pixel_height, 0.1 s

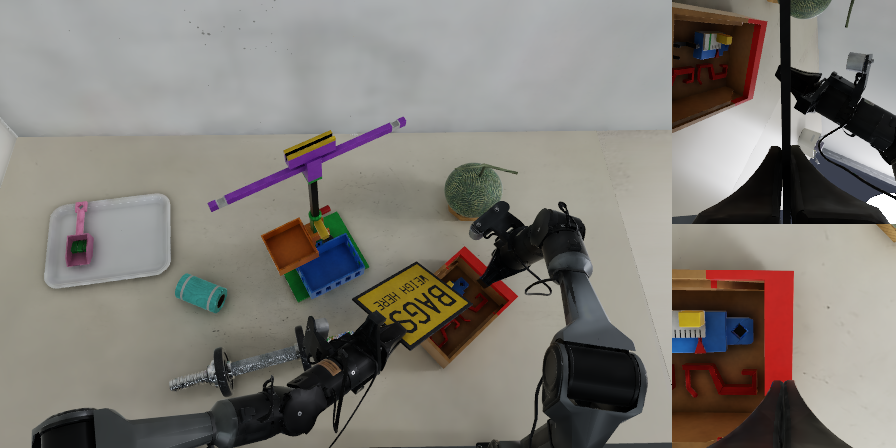R 311 931 360, -11 98 14, 76 -1 65, 0. L 94 813 197, 72 42 56, 16 -88 45, 4. Camera 1046, 0 90 43, 100 0 0

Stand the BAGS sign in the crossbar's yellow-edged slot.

R497263115 L375334252489498490496
